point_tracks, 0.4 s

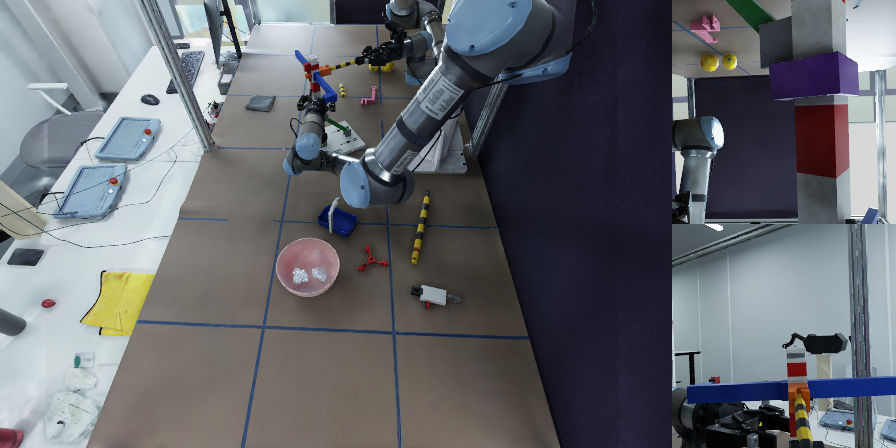R 88 -614 1254, -87 40 -28, -49 -69 54, 12. L -62 -490 1246, 9 -81 58, -100 -6 7, 57. Camera 1016, -2 -58 -82
0: (386.0, 52.8, 1.287)
1: (361.7, 62.7, 1.245)
2: (357.2, 59.0, 1.262)
10: (315.3, 112.7, 1.176)
11: (309.1, 92.6, 1.248)
12: (329.6, 93.3, 1.243)

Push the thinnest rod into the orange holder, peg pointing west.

0: (386.0, 52.7, 1.287)
1: (360.9, 61.9, 1.248)
2: (358.1, 59.6, 1.259)
10: (315.2, 118.5, 1.156)
11: (308.8, 99.6, 1.234)
12: (329.6, 100.2, 1.229)
